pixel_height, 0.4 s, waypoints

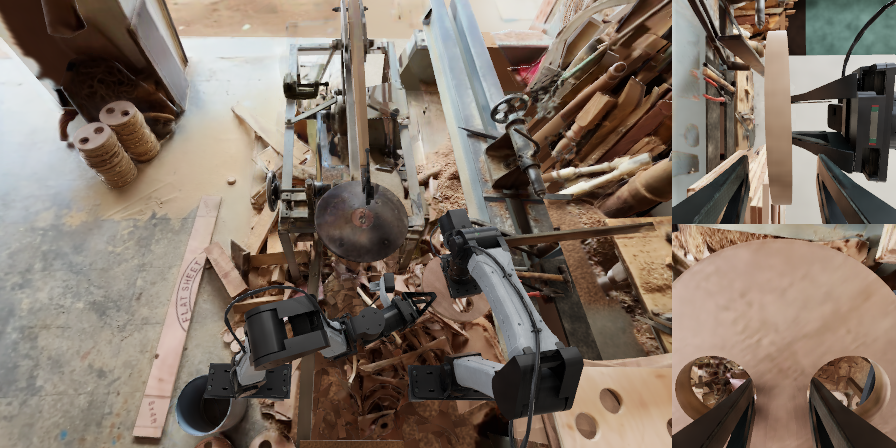R 302 821 291, 21 98 2, 14 -1 -99, 40. L 227 829 256, 90 2 44, 2 -100 1, 49. Camera 923, 1 87 49, 100 -1 0

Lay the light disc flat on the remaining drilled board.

R491279120501508500460 L400307104503500508501
